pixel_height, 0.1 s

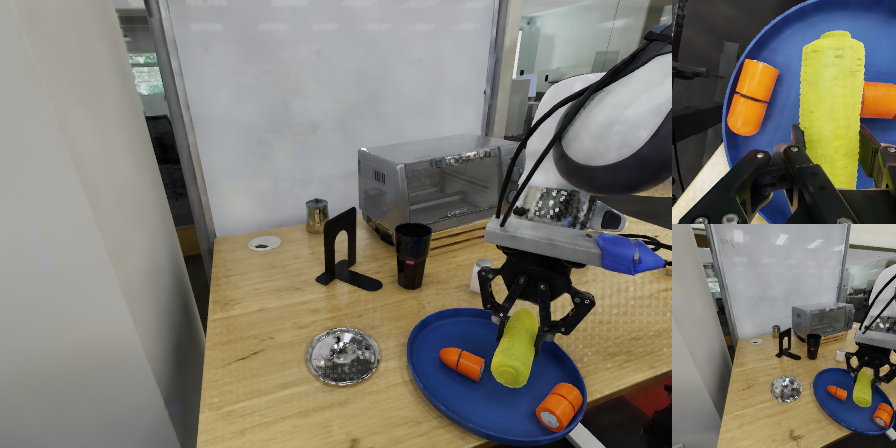R 242 350 352, -16 96 -22, -81 0 58, 42. Camera 422, -2 41 91, 100 4 0

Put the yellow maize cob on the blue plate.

R515352052500500500461
